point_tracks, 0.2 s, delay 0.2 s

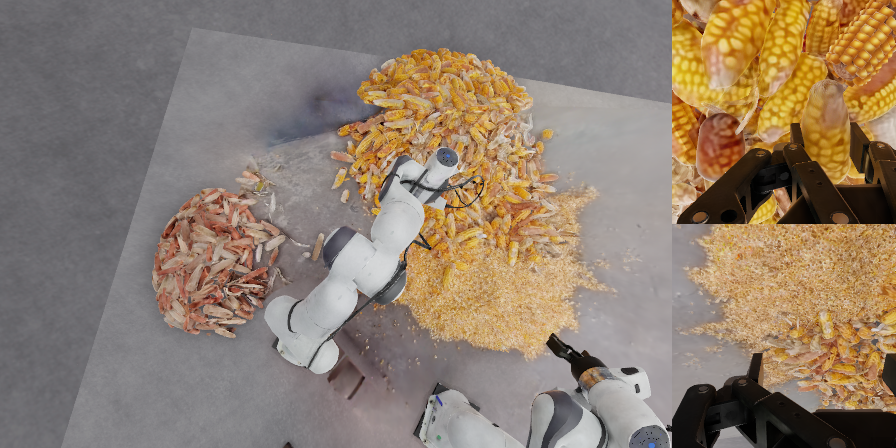R 642 335 941, 22 -19 96, -87 -48 10, 88. L 333 -128 1344, 1 22 98, -94 -32 8, 37. Camera 1374, 0 -21 -98
0: (588.3, 370.4, 0.827)
1: (585.3, 354.5, 0.936)
2: (548.7, 334.4, 0.947)
10: (427.6, 181.5, 1.227)
11: (412.9, 189.5, 1.347)
12: (426.8, 194.1, 1.342)

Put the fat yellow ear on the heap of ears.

10: (428.0, 181.9, 1.228)
11: (417.2, 191.2, 1.346)
12: (423.3, 193.3, 1.344)
